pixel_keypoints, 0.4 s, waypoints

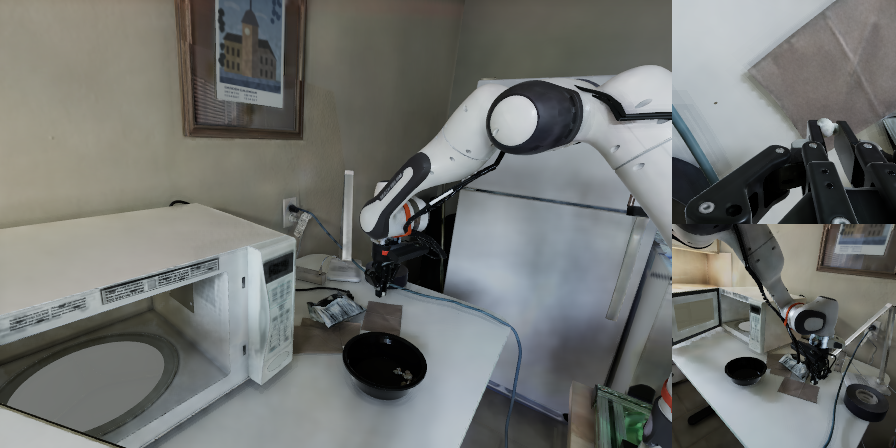R 139 209 1001, -3 95 31, -78 16 -60, 17. Camera 522, 6 -96 -27

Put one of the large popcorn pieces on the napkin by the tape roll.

R544561515544612508538616513
